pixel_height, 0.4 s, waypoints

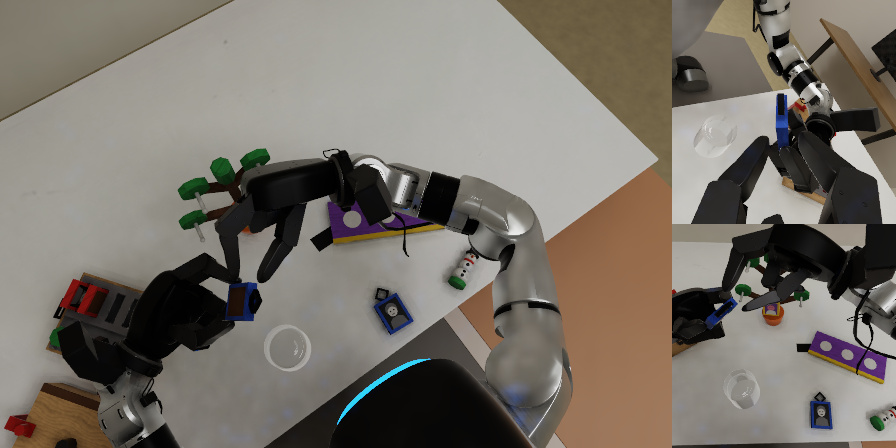R -109 532 119, -36 48 -80, -81 -58 2, 27, tips -4 80 145, 1 125 143, -47 55 75. L -133 559 91, 91 -40 -11, 9 -9 99, 43, tips 13 76 135, 14 136 133, 55 59 66. Camera 765, -1 95 32, 100 1 0

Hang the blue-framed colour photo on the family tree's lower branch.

R244293219500500497499 L232302206500500500492i500500500
